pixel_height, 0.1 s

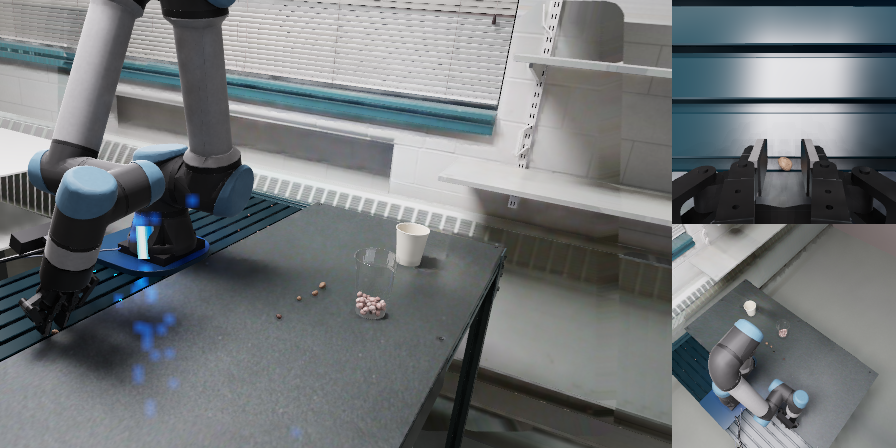R -437 511 778, -36 92 18, 45 0 89, 24. Camera 532, 3 35 94, 100 -9 0

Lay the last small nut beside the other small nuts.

R054322019500500500501
